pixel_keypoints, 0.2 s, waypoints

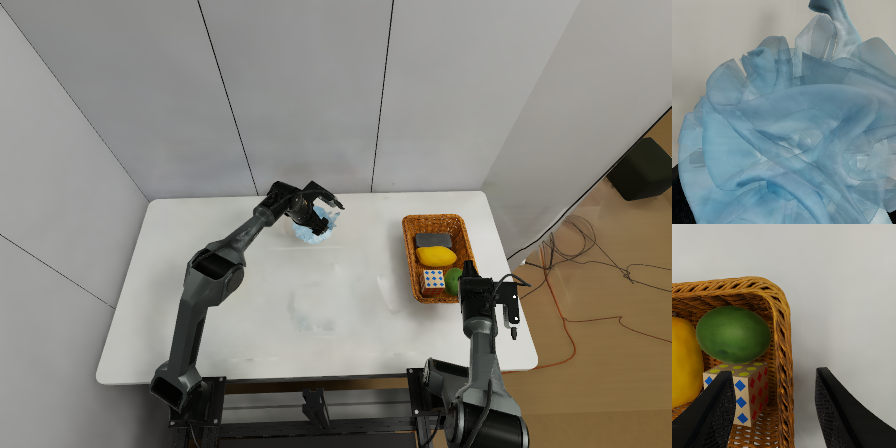R 340 183 897, 30 22 93, 3 97 -24, 44. L -77 -5 1084, 20 30 93, 80 50 -33, 88. Camera 1020, -1 -54 -84

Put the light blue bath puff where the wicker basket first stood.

R637605500633587501635629499 L447470534469494541450481524
